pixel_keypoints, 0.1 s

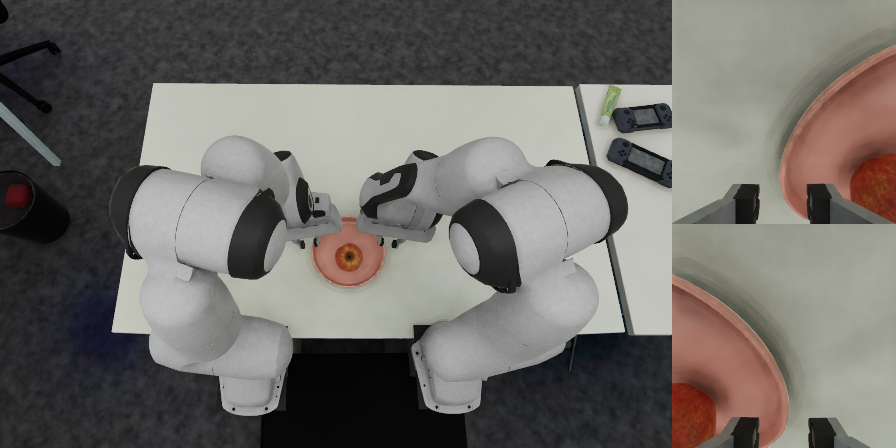R 139 50 1118, -23 71 66, 97 16 17, 27. L -72 52 1115, 22 71 67, 98 -16 -14, 27. Camera 1126, 1 -32 -95

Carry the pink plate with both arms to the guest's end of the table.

R567479500542526499561530501 L461480500483527500464532501
